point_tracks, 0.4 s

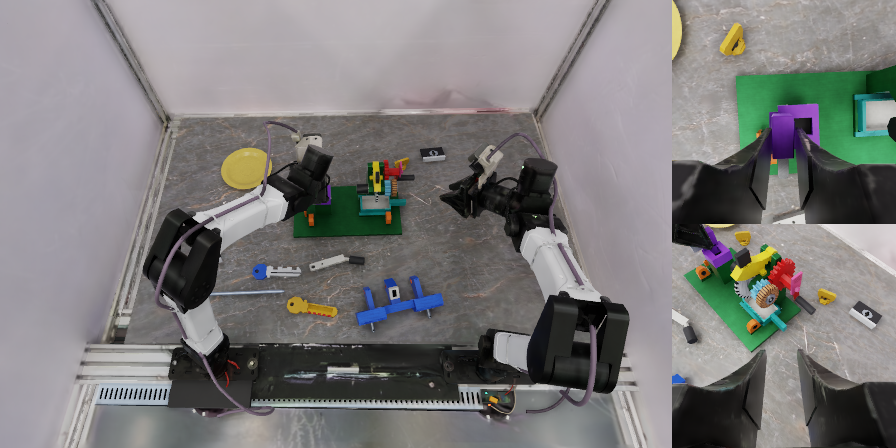R 255 -73 914, -71 -40 58, 66 -67 35, 32. L -53 -85 1024, 8 -31 95, 100 -1 -9, 21. Camera 962, -3 -48 -88
0: (500.0, 211.9, 0.844)
1: (443.0, 198.8, 0.905)
2: (456.0, 184.1, 0.923)
10: (307.9, 202.6, 0.911)
11: (323.1, 189.9, 1.022)
12: (306.8, 190.3, 1.026)

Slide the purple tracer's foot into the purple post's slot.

0: (500.0, 211.9, 0.844)
1: (443.1, 198.8, 0.905)
2: (456.0, 184.2, 0.922)
10: (320.6, 202.0, 0.908)
11: (330.8, 188.9, 1.020)
12: (322.9, 189.2, 1.022)
